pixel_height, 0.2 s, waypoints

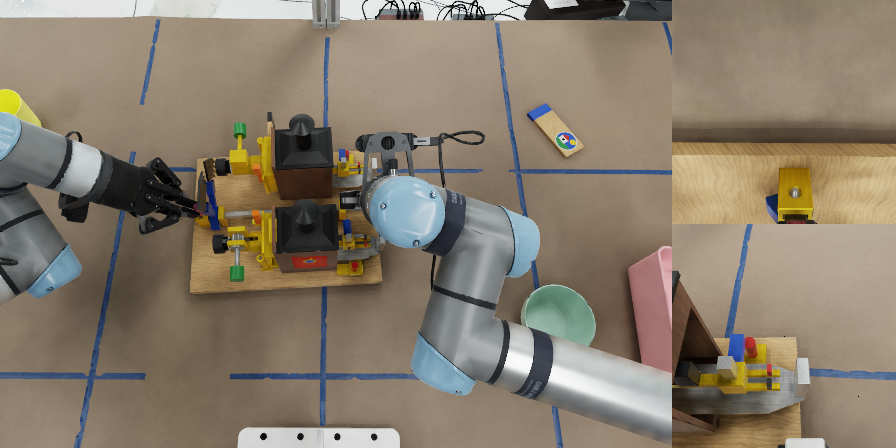R 77 704 315, -1 88 47, 100 -1 5, 25. L -249 705 287, 59 81 2, -6 2 100, 16. Camera 796, 1 94 35, 100 -1 0

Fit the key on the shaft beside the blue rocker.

R374197091499500500476 L192210088500500501484
